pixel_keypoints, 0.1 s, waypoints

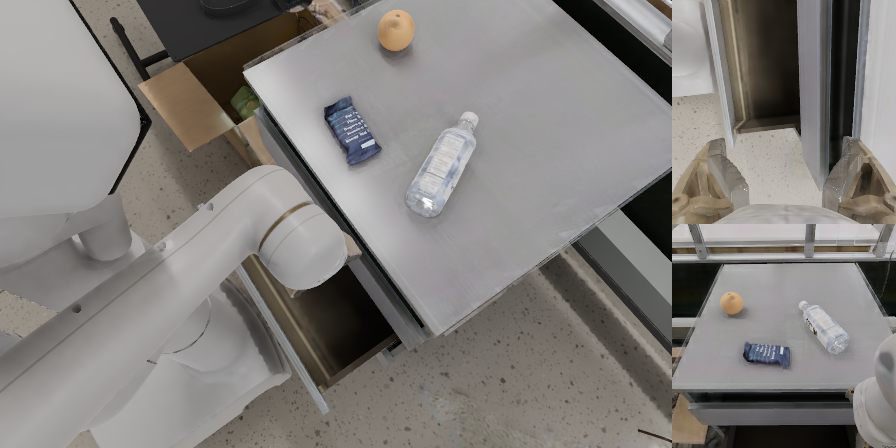R -19 72 691, 12 25 96, 85 -53 3, 104. Camera 685, 0 -36 -93

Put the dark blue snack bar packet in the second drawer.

R485481457460536468526477468
